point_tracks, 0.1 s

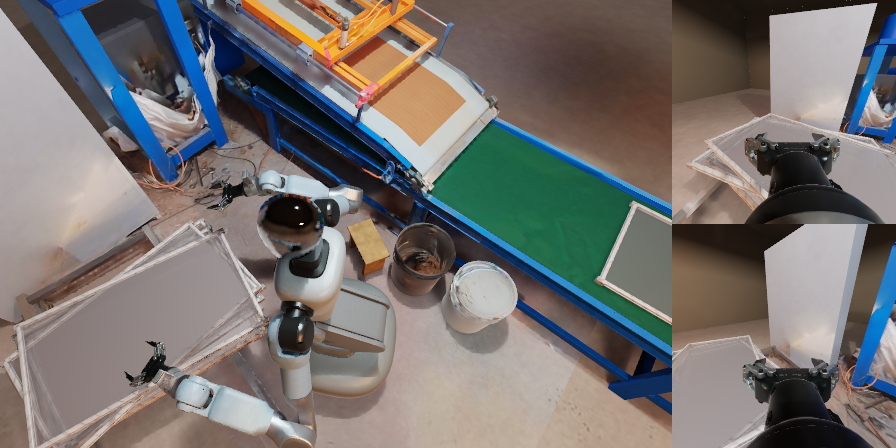R -558 -110 1516, -96 21 19, -9 -85 53, 104. L -683 448 1187, -86 -21 47, 43 -79 44, 104. Camera 1947, 0 -52 -85
0: (232.6, 192.3, 1.494)
1: (206.1, 210.4, 1.484)
2: (209.1, 187.4, 1.549)
10: (156.9, 370.0, 1.130)
11: (147.2, 338.8, 1.214)
12: (122.4, 373.5, 1.160)

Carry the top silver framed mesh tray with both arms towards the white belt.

0: (234.4, 193.5, 1.494)
1: (208.1, 211.8, 1.485)
2: (210.7, 188.5, 1.548)
10: (158.0, 371.2, 1.130)
11: (148.4, 339.8, 1.214)
12: (123.0, 374.3, 1.158)
